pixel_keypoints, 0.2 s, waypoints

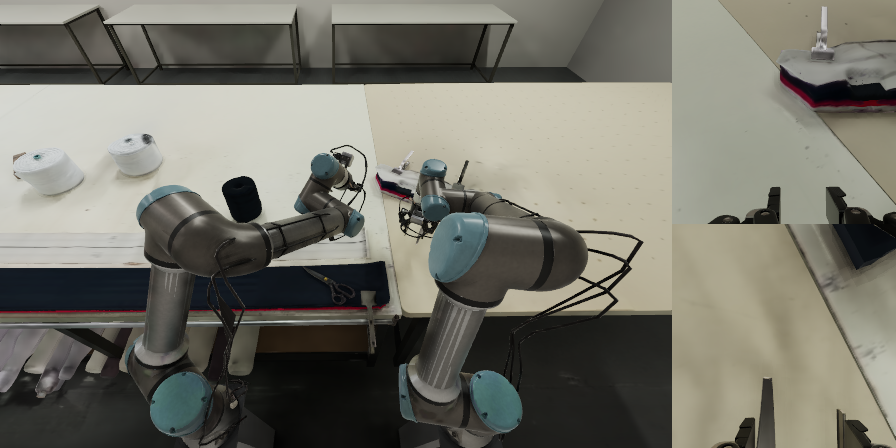R 302 34 1110, 0 66 75, -89 -34 30, 64. L 59 -143 1119, 31 9 95, 87 37 -32, 36. Camera 940, 0 -66 -75

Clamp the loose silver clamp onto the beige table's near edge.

R587484493585519500574513488 L506435500522450498508441502
